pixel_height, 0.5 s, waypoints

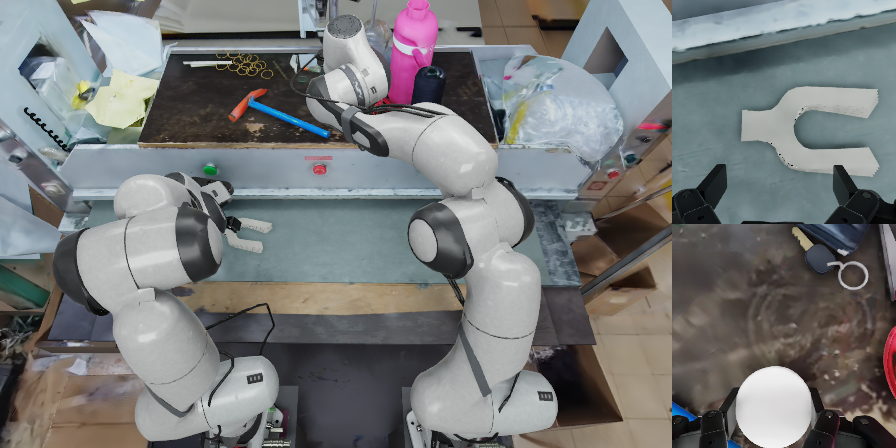R -3 822 842, -2 96 27, 100 2 2, 59. L -372 1072 635, 5 97 25, 98 0 -20, 88. Camera 1203, -2 86 51, 100 2 0

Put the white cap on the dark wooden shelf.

R342115374504504497461 L221228113502502500499
